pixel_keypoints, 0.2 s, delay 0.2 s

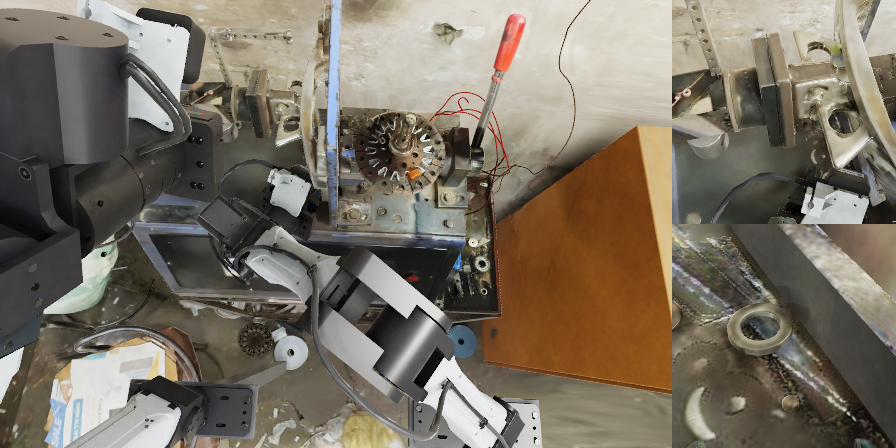R -50 -68 742, 43 -64 64, 88 46 -14, 41. L -129 -97 385, 16 -50 85, 98 20 -7, 0. Camera 710, 0 -28 -96

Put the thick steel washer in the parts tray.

R440511506458437508488460508 L290420500376351500356346500
